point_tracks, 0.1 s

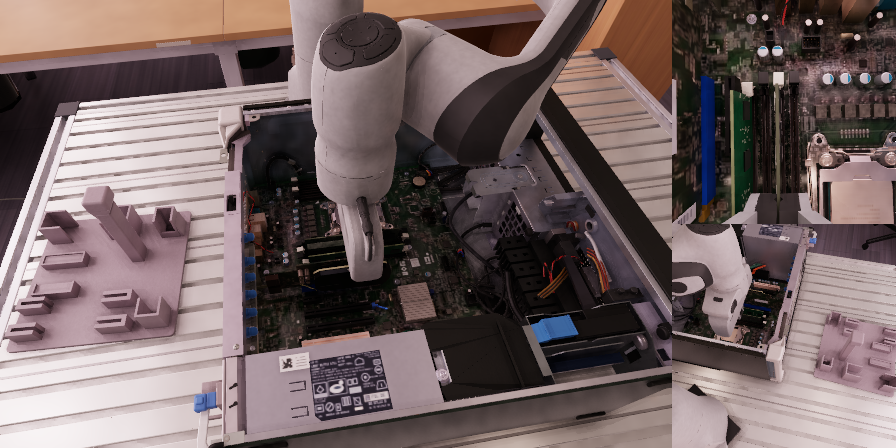R 22 12 576, 1 59 80, -14 -80 59, 2. Camera 510, -1 -59 -81
0: (354.5, 172.4, 0.479)
1: (353.5, 238.8, 0.570)
2: (351.0, 226.3, 0.582)

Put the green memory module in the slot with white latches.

0: (356.3, 176.1, 0.484)
1: (354.9, 240.7, 0.575)
2: (352.5, 229.1, 0.587)
